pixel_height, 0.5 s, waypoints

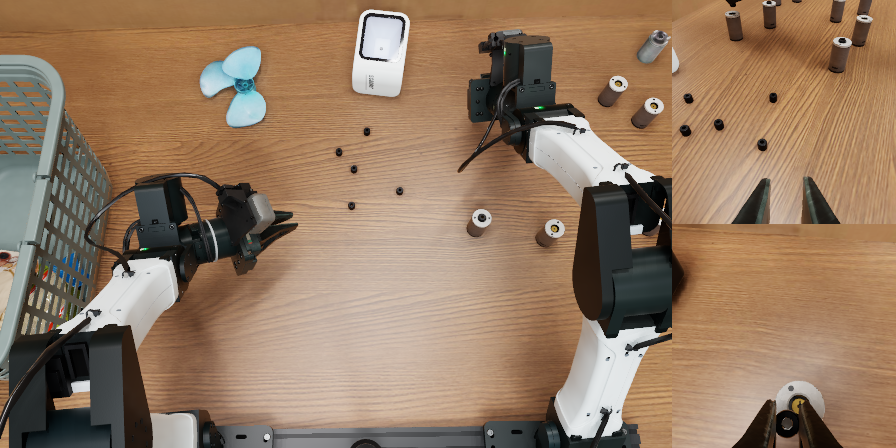R 219 814 525, -9 70 71, 99 1 11, 10. L -99 778 278, 86 36 35, 38 -1 -92, 13. Camera 902, -3 94 33, 100 4 0

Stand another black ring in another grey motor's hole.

R486084085503499499490 L287222125500500500500
